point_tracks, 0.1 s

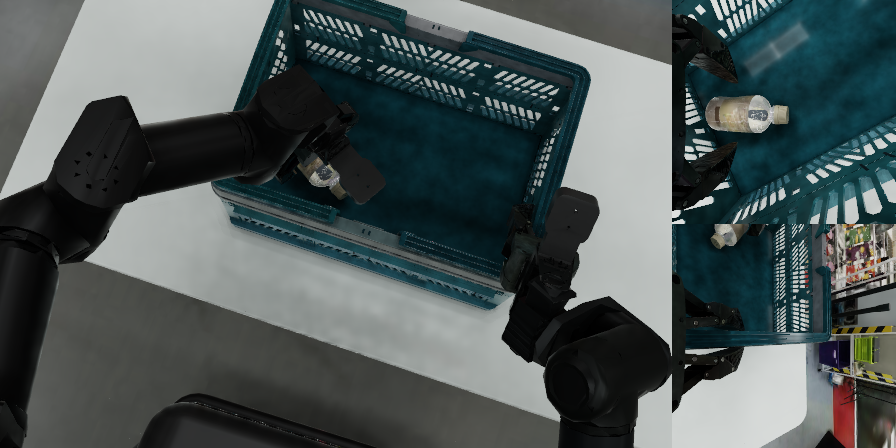R 272 -11 1147, 22 -45 86, 95 32 -7, 19. L -30 -109 1335, 1 12 99, -76 64 -7, 87. Camera 1333, 0 -24 -97
0: (539.9, 260.4, 1.043)
1: (527.3, 211.2, 1.149)
2: (555.8, 220.6, 1.146)
10: (313.9, 136.4, 1.216)
11: (290.1, 175.5, 1.331)
12: (342.9, 131.3, 1.339)

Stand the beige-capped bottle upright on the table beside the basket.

0: (539.9, 260.4, 1.044)
1: (531.4, 212.6, 1.148)
2: (551.6, 219.3, 1.146)
10: (313.8, 143.3, 1.241)
11: (289.9, 181.1, 1.356)
12: (341.9, 137.6, 1.364)
